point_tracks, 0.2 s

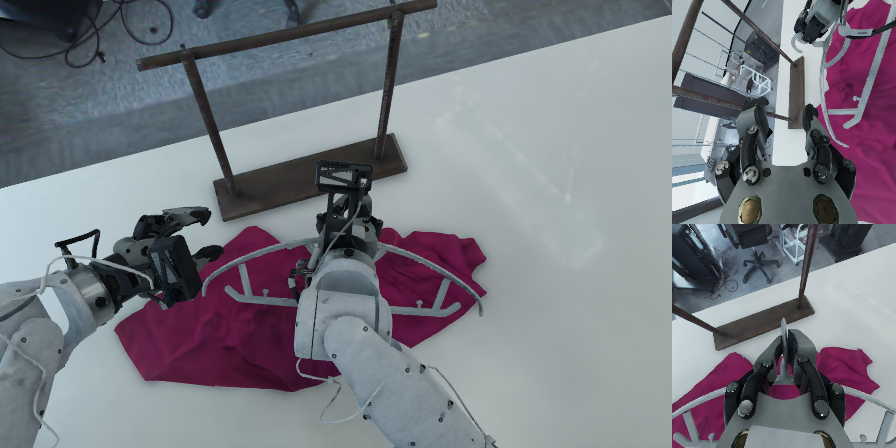R 22 -36 819, 6 -63 77, 100 9 -1, 6. L -170 9 731, 70 -44 55, 27 89 36, 45. Camera 918, 0 -39 -92
0: (347.5, 254.8, 0.726)
1: (342.5, 198.8, 0.819)
2: (360.0, 200.4, 0.819)
10: (121.9, 276.8, 0.665)
11: (214.7, 252.9, 0.743)
12: (196.9, 208.9, 0.719)

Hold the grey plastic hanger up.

0: (379.0, 253.1, 0.713)
1: (376.0, 183.2, 0.787)
2: (390.2, 184.6, 0.787)
10: (175.0, 268.8, 0.684)
11: (260.9, 247.0, 0.761)
12: (244.8, 203.3, 0.738)
